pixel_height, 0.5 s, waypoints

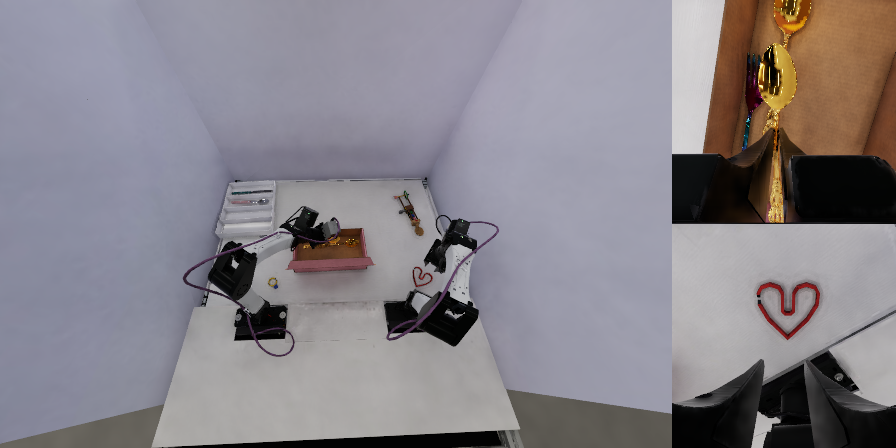R 396 824 332, 15 96 22, 81 1 -58, 36. L -47 866 464, 61 73 29, 27 15 -95, 5. Camera 957, 1 84 54, 100 -1 0

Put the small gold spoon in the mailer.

R432266133500500500501 L333238087509516496495
